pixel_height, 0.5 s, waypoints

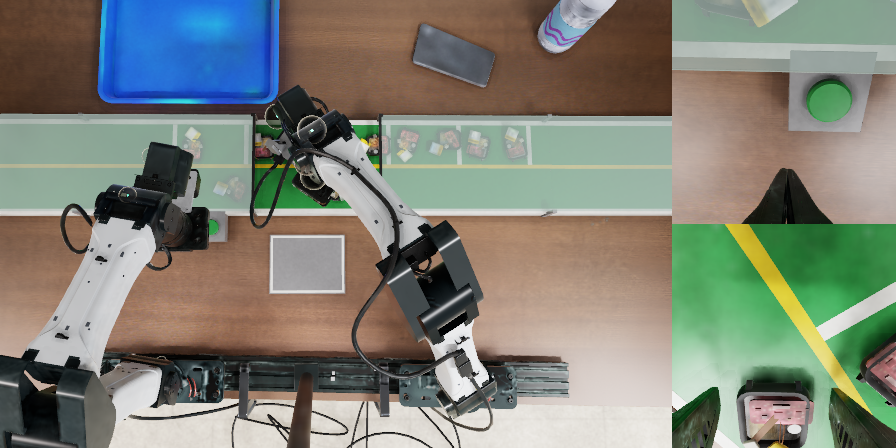R 1 946 196, 1 100 -1, 57 0 82, 52. L -228 907 93, 0 100 -2, 100 0 0, 0. Camera 998, 2 99 12, 100 -2 0

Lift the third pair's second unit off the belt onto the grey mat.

R339156111503500501508 L188235090500500500500
